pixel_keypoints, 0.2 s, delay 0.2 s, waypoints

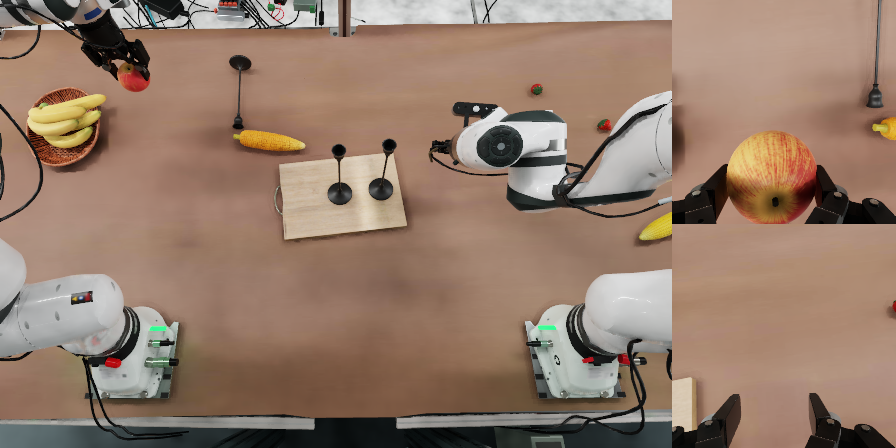R 298 -192 1010, 8 -19 98, 100 6 -6, 60. L -506 -368 999, 8 42 90, 99 4 -10, 70. Camera 1030, -2 -36 -93

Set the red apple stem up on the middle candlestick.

R645372501616374501645377502 L291232459330293466310293463
